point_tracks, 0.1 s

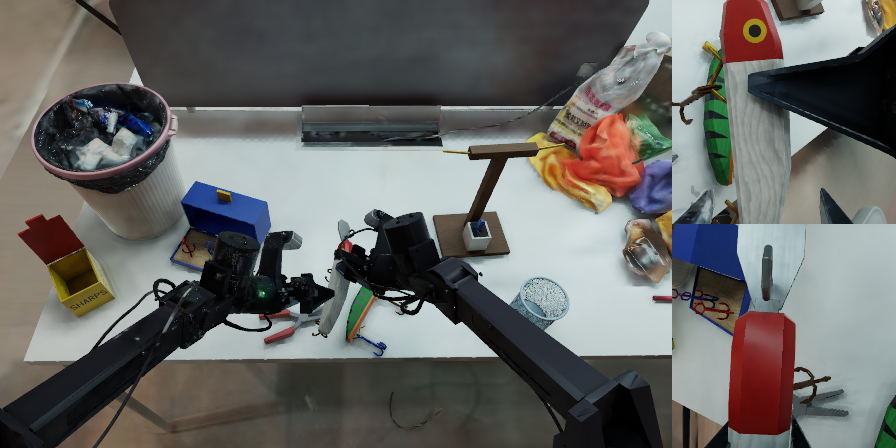R 17 83 813, -62 5 78, 73 40 56, 24. L -31 119 771, 75 8 65, 66 -12 -74, 51. Camera 867, 1 -57 -82
0: (393.8, 272.6, 0.719)
1: (336.4, 265.9, 0.800)
2: (353.9, 274.4, 0.825)
10: (256.3, 295.4, 0.692)
11: (331.2, 293.7, 0.744)
12: (305.1, 294.1, 0.797)

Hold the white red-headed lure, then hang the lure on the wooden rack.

0: (396.8, 265.2, 0.716)
1: (346.6, 265.6, 0.808)
2: (355.1, 268.9, 0.818)
10: (232.6, 304.0, 0.703)
11: (314.2, 308.5, 0.739)
12: (281.2, 295.3, 0.818)
